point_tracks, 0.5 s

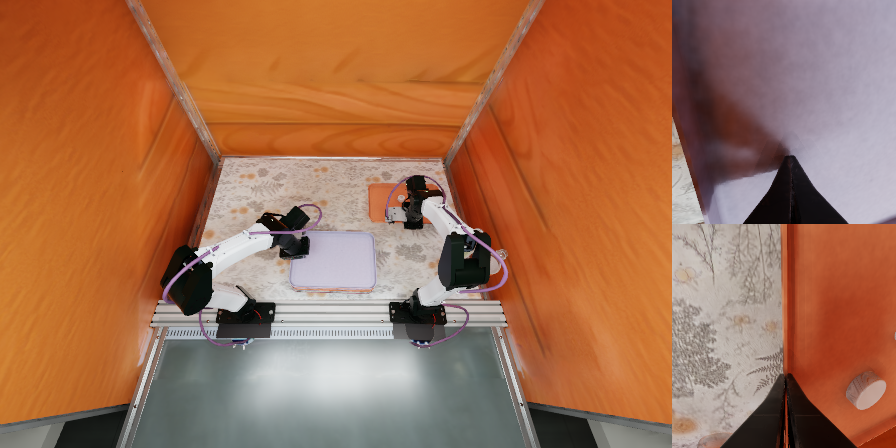R 284 -9 991, 7 26 96, 4 -96 26, 2. L -118 114 916, 27 44 86, 96 -15 -23, 0. Camera 944, 2 -50 -86
0: (415.3, 212.2, 0.875)
1: (408.2, 224.3, 0.988)
2: (408.0, 218.9, 0.994)
10: (289.4, 243.2, 0.814)
11: (306.2, 255.1, 0.914)
12: (301.1, 255.7, 0.919)

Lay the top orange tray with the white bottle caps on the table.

0: (421.5, 206.9, 0.955)
1: (411.9, 215.8, 1.071)
2: (411.6, 211.2, 1.075)
10: (305.4, 242.8, 0.745)
11: (316.1, 260.3, 0.845)
12: (306.0, 254.2, 0.857)
